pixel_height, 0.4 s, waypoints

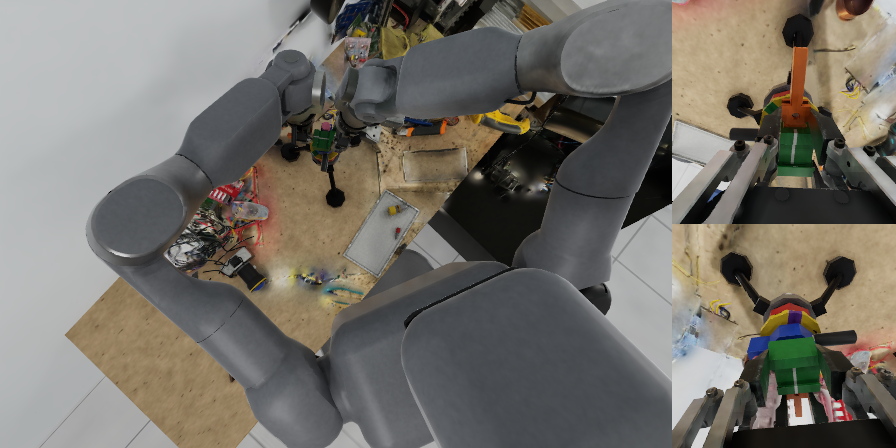R -5 872 322, -26 96 6, -14 3 -99, 46. L -69 875 331, 2 100 4, 14 -4 99, 26. Camera 1094, 0 99 12, 100 0 0

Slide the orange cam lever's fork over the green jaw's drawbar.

R333140223500500500454 L309137220500500500512
